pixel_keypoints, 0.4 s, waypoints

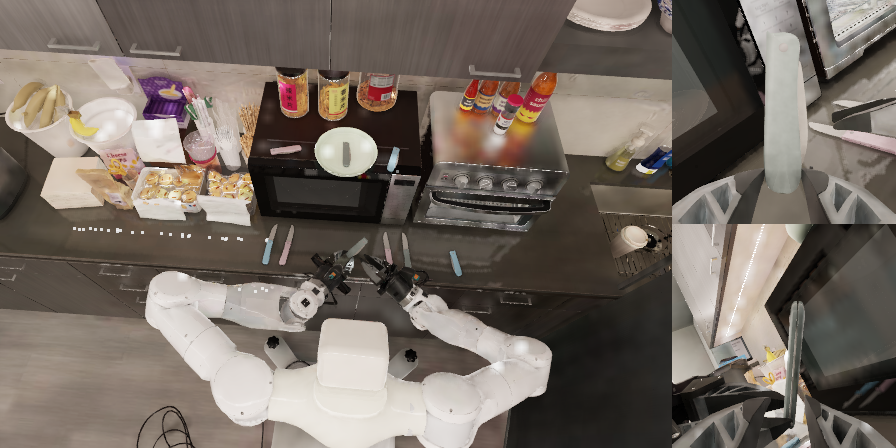R 88 105 1201, -76 -65 2, 38 -43 82, 19. L 38 98 1213, 54 -51 67, 69 72 -1, 20. Camera 1216, 2 -50 -87

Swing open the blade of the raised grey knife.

R555584499523550501527543495 L493588503516551499511545499
